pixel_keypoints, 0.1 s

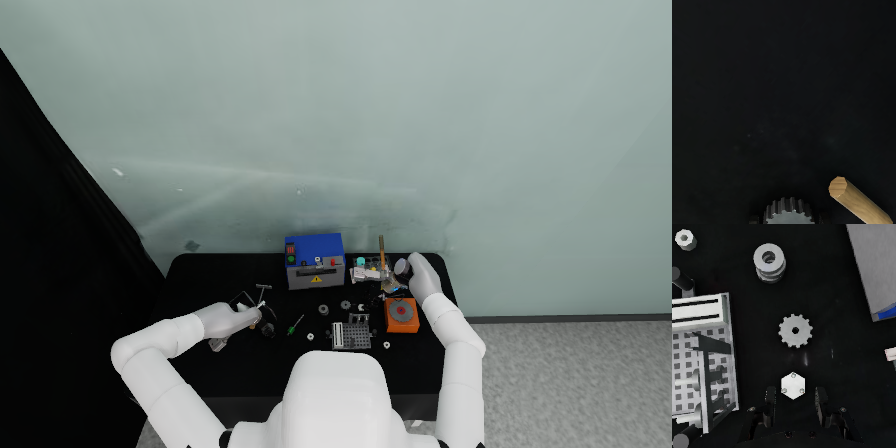R 115 299 1287, -52 55 65, 9 -72 68, 39. L -255 386 1242, 18 54 82, -64 -57 51, 58. Camera 1194, 2 -69 -73

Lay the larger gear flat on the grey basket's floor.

R548595500529627497530603503 L420641500429649492435660509
